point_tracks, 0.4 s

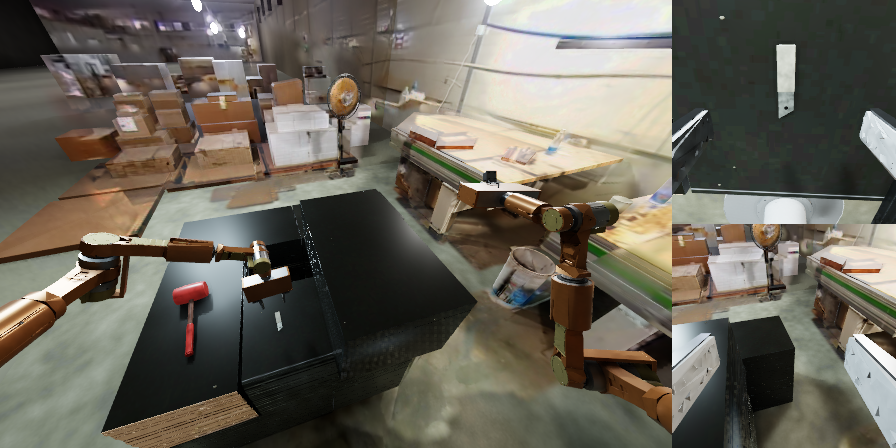R 413 -117 690, -1 -39 92, 100 0 1, 56. L -237 297 865, 0 79 61, 94 -22 28, 70. Base. Camera 883, 0 -79 -61
0: (499.1, 196.2, 0.580)
1: (460.0, 185.3, 0.690)
2: (485.0, 185.4, 0.691)
10: (267.6, 282.2, 0.792)
11: (285.3, 298.8, 0.877)
12: (261.3, 306.2, 0.852)
base: (0.000, 0.000, 0.000)

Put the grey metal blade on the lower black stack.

done
